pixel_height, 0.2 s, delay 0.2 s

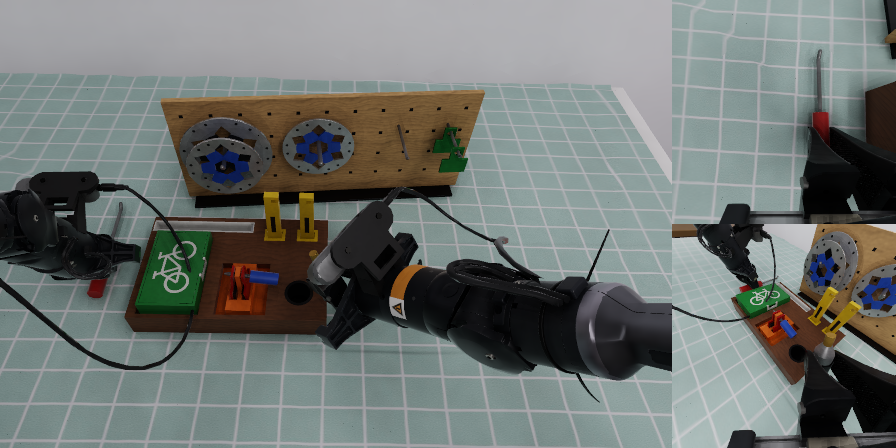R 4 453 292, -61 57 55, 61 -9 78, 25. L -298 534 358, -2 90 44, 100 0 5, 18. Camera 551, 2 78 63, 100 -3 0

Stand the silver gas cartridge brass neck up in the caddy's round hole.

R303259113503500520475 L102262017500500500482
